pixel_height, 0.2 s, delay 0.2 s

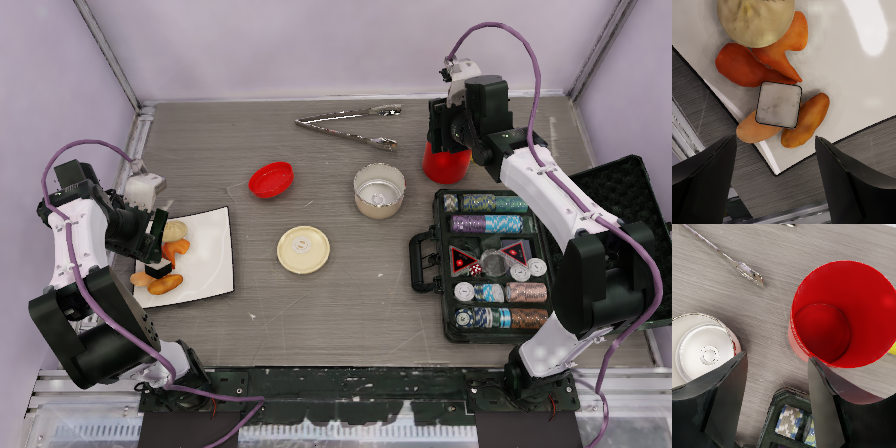R 189 737 635, -25 55 80, 96 0 29, 44. L -405 830 431, 14 92 37, 93 0 -37, 58. Camera 943, -3 86 50, 100 3 0

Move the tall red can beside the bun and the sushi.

R444109217513508503499 L146250109501508498499
